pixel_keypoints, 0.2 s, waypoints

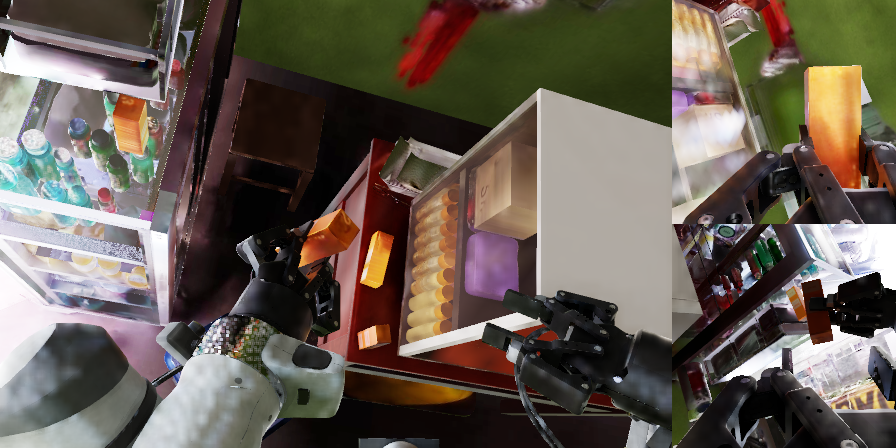R 167 93 553, -84 -32 45, -55 43 -72, 58. L -24 21 627, 29 -55 78, -63 -73 -28, 32. Camera 1751, 27 -31 -91

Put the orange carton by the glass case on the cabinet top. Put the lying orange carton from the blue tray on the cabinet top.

R793715501676609498653669504 L413617524448500523460518508
